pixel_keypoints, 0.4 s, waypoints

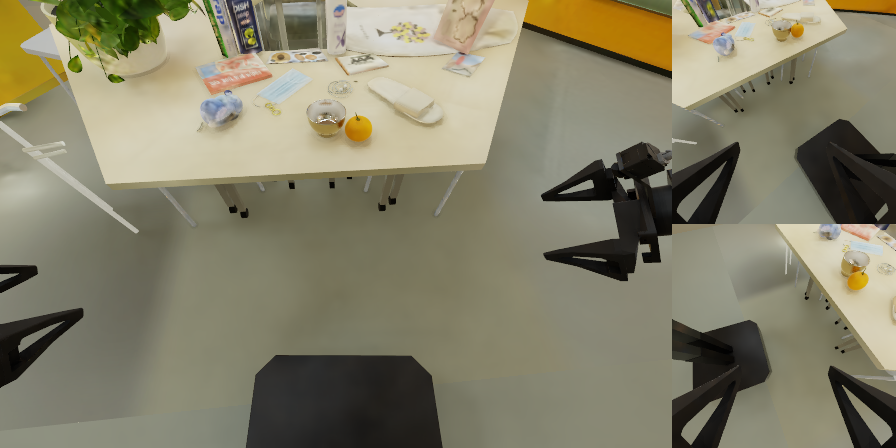R 307 0 383, -67 15 72, 33 -82 47, 99. L -358 87 336, 41 -24 88, 84 46 -27, 99. Base. Camera 549, 0 -50 -86

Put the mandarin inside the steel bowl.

R850475500718556501714452500 L090703500 B519503494
